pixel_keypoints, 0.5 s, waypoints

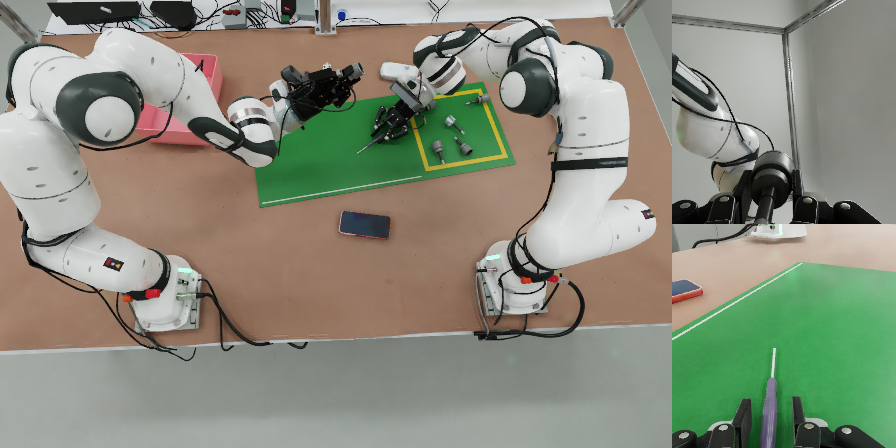R 146 -306 1155, -70 68 21, -64 -73 24, 33. L 40 -368 807, 83 -33 -46, -53 -16 -84, 32. Camera 1018, 1 -31 -95

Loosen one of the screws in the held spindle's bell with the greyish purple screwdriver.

R566334500543375504539369498 L478314500514275517518281484
